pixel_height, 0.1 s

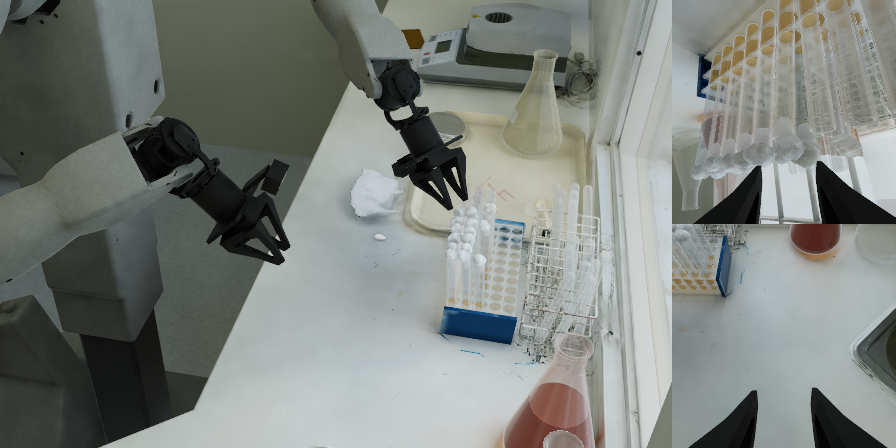R -81 751 929, 70 70 -16, -22 0 -98, 33. L 199 816 1147, 48 71 -51, 79 -10 61, 34. Base. Camera 994, 0 60 80, 100 0 0

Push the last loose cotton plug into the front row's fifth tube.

R279250243500500500501 L455183207499499498516 B500500500
